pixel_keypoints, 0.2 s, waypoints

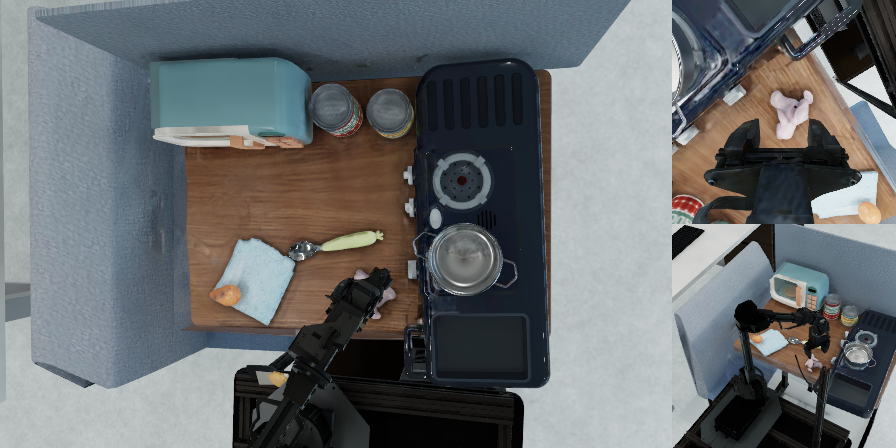R 49 105 833, 22 -2 98, -57 81 15, 50. Camera 892, -22 2 -98

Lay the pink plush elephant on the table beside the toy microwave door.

R513628507544578506515638506
